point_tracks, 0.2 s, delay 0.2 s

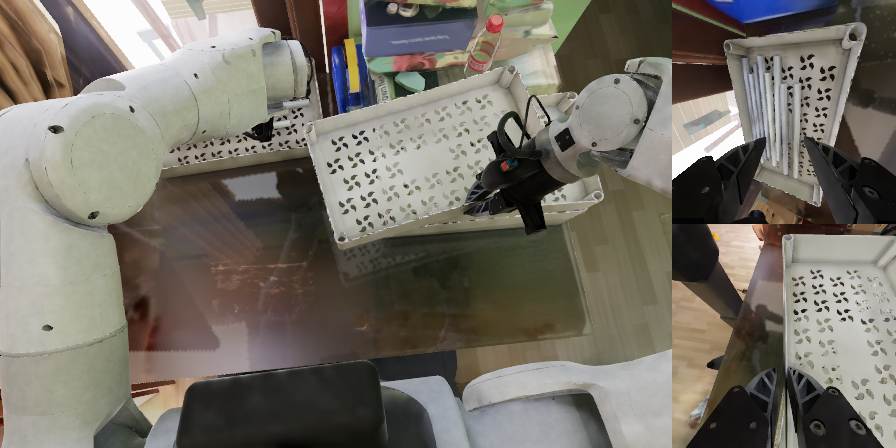R 207 -26 694, -43 37 83, -28 -92 27, 4. L -153 -217 864, -22 -5 97, 15 99 8, 47. Camera 892, -4 -26 -96
0: (537.6, 169.0, 0.595)
1: (477.6, 214.0, 0.690)
2: (471.8, 199.2, 0.697)
10: (257.4, 92.5, 0.748)
11: (256.9, 125.5, 0.867)
12: (251.1, 89.2, 0.862)

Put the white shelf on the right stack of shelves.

0: (615.6, 163.4, 0.592)
1: (539.0, 200.7, 0.690)
2: (536.2, 188.1, 0.695)
10: (257.6, 92.7, 0.747)
11: (257.0, 125.7, 0.867)
12: (251.3, 89.2, 0.862)
